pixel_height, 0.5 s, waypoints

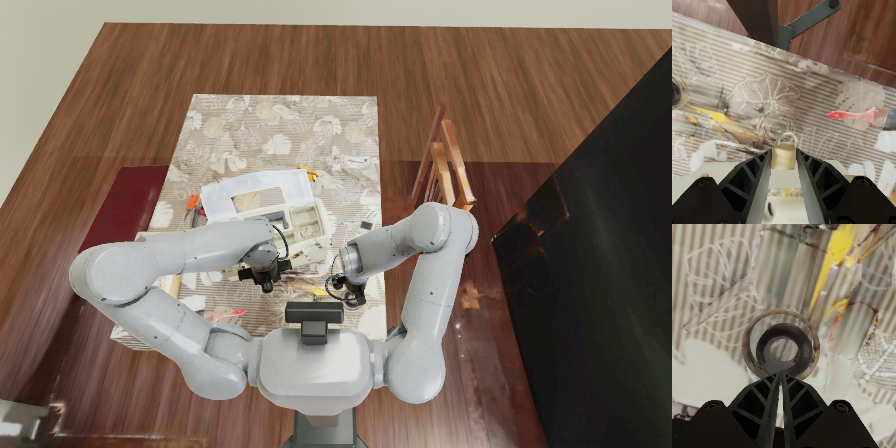R 65 1187 455, 0 100 0, -25 0 97, 0. L -190 1031 430, -2 100 0, -97 -2 -26, 20. Camera 1253, 0 86 52, 100 0 0

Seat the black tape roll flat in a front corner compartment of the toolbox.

R355293066 L267291214499501498480
